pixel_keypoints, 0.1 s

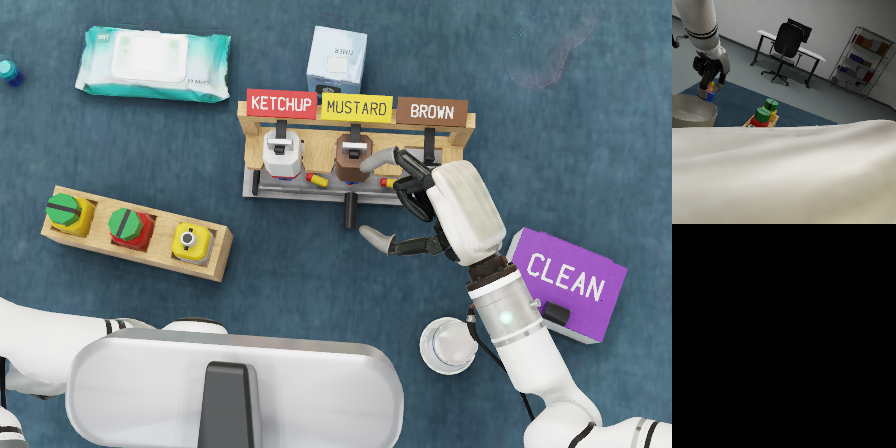R 36 -24 887, -100 -3 8, 1 -98 -20, 59, tips -21 88 129, -33 141 146, -32 81 87, -42 81 67, -56 83 55. L -305 156 1017, 22 8 97, -97 -11 22, 34, tips -3 93 122, 13 128 146, 18 80 84, 35 78 77, 50 82 63. Camera 1124, 0 -18 -98

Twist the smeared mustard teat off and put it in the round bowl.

R645471500533524501534408499t500500500i500499500 L220733494258712492274715501t500500500i500500500
